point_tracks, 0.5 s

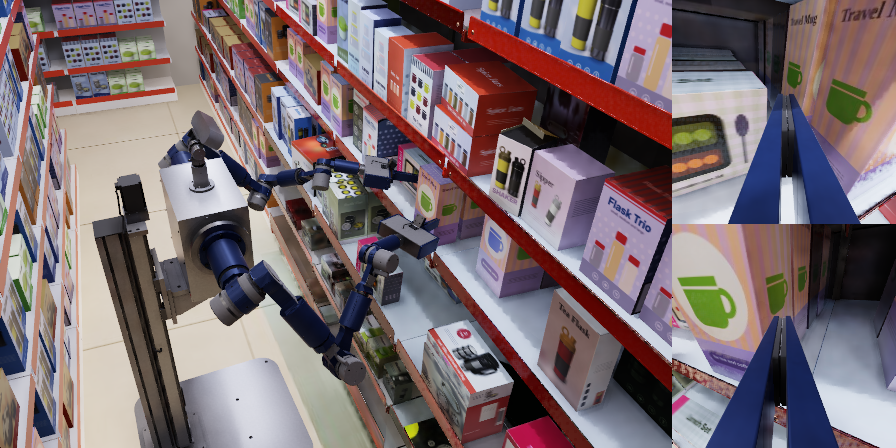R 293 -1 1755, 70 -27 67, 70 46 -55, 0. L 261 -149 1941, 99 16 4, -5 50 -87, 0. Base. Camera 1442, 0 -83 -56
0: (409.9, 234.9, 1.675)
1: (432.0, 222.1, 1.761)
2: (437.3, 225.2, 1.750)
10: (379.5, 172.6, 1.937)
11: (415.6, 179.9, 1.933)
12: (415.2, 177.2, 1.950)
base: (0.000, 0.000, 0.000)

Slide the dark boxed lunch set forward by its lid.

0: (402.3, 236.1, 1.677)
1: (425.4, 223.9, 1.761)
2: (430.6, 227.0, 1.750)
10: (375.9, 168.2, 1.952)
11: (411.6, 175.5, 1.953)
12: (411.0, 172.9, 1.970)
